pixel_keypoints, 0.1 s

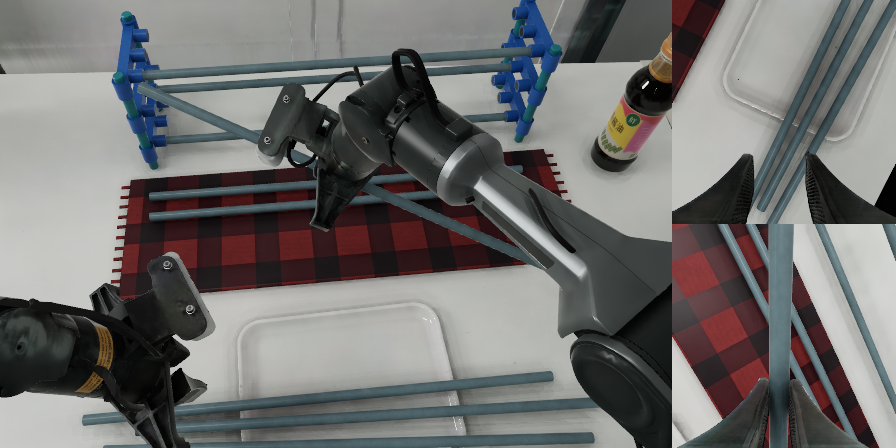R -1 -62 685, -20 13 97, 38 -91 20, 12. L -145 143 561, 33 32 89, 51 73 -45, 33. Camera 717, 1 -54 -84

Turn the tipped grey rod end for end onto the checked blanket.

R505398601491450587492427583 L257718568324791554320736545
